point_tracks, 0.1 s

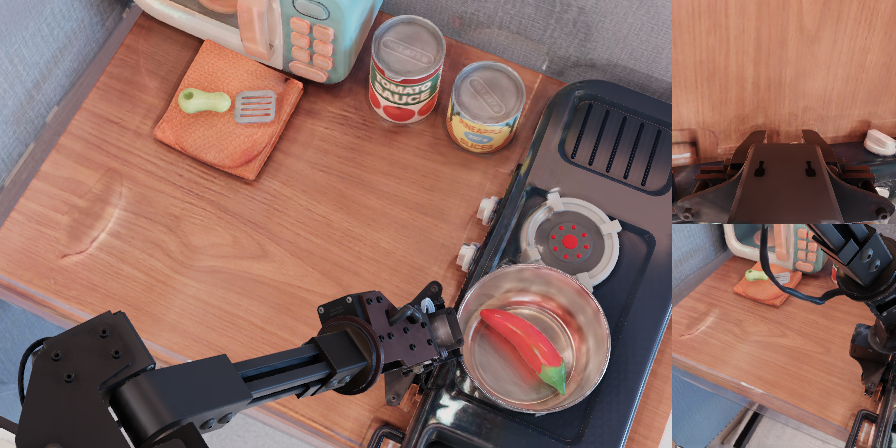R 66 100 857, 10 14 99, 36 -93 9, 27. Camera 854, 0 -39 -92
0: (412.0, 342.0, 0.738)
1: (406.2, 372.3, 0.855)
2: (426.3, 319.1, 0.859)

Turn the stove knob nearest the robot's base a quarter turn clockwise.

0: (411.6, 347.2, 0.736)
1: (403.6, 381.4, 0.852)
2: (429.2, 316.7, 0.857)
